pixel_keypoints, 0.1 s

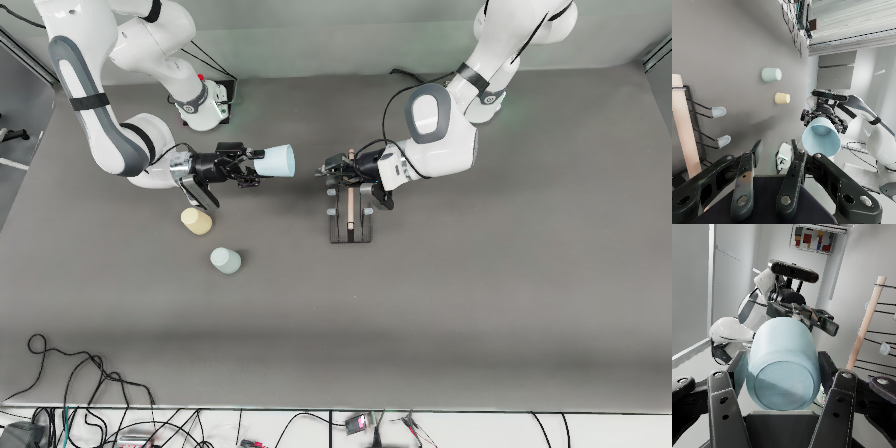R -167 -144 717, 99 -4 -13, 13 50 86, 63. L -29 -121 753, -86 8 51, -51 -26 -82, 47. Camera 940, -4 -34 -94

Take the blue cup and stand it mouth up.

R385416500429402525434420477 L531413533480409481489430500
